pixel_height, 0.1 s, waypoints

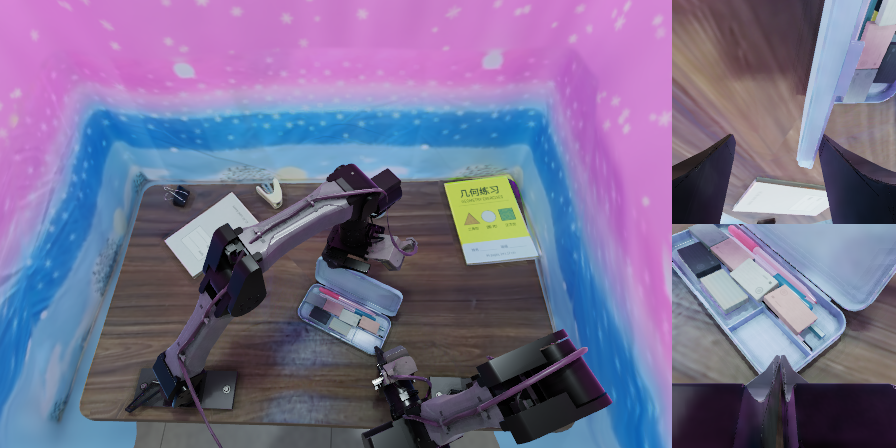R 81 862 172, -37 18 91, 92 -5 38, 0. L 1 790 369, 4 99 -12, -38 -9 -92, 62. Camera 891, -1 87 49, 100 1 0

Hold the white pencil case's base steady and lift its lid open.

R377353023494499498500 L339256095496500501499
